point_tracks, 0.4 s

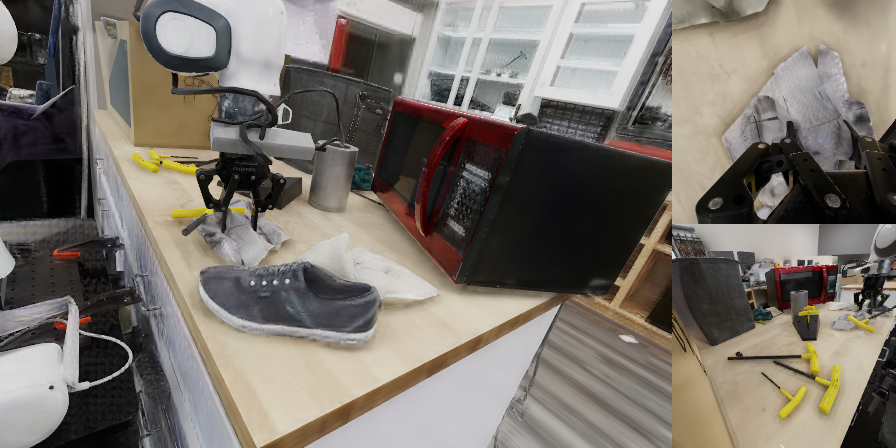R -164 2 586, -18 91 38, -90 0 -43, 45. Camera 294, 19 -91 -37
0: (244.2, 155.2, 0.541)
1: (258.1, 225.1, 0.600)
2: (218.6, 225.3, 0.573)

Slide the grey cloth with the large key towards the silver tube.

0: (243.1, 157.7, 0.533)
1: (246.2, 230.3, 0.578)
2: (228.0, 226.7, 0.578)
